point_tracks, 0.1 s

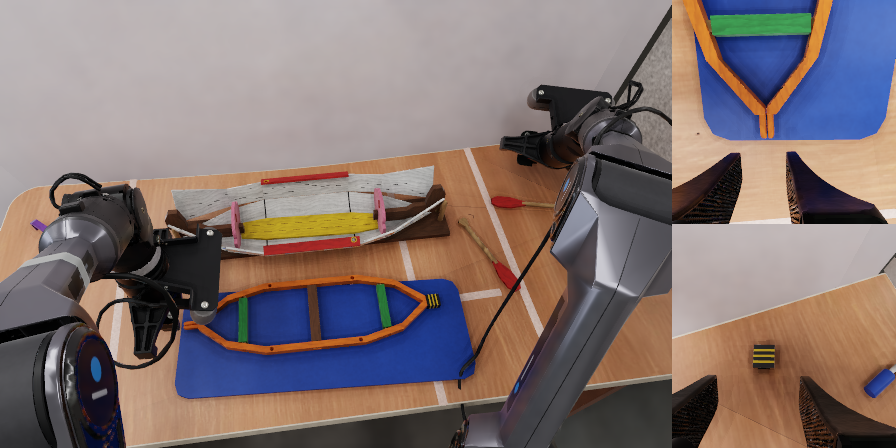R 353 -117 807, 10 0 99, 98 15 -10, 53. L -221 120 632, 0 57 82, 9 82 -57, 28. Camera 646, 0 -56 -83
0: (568.4, 144.3, 0.687)
1: (519.4, 153.0, 0.810)
2: (563.0, 158.8, 0.803)
10: (142.2, 269.2, 0.533)
11: (170.0, 329.9, 0.618)
12: (174.0, 296.6, 0.645)

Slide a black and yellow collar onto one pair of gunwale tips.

0: (568.3, 144.2, 0.687)
1: (519.0, 153.0, 0.810)
2: (563.4, 158.8, 0.803)
10: (159.6, 279.3, 0.551)
11: (184.6, 335.6, 0.637)
12: (187.3, 303.6, 0.664)
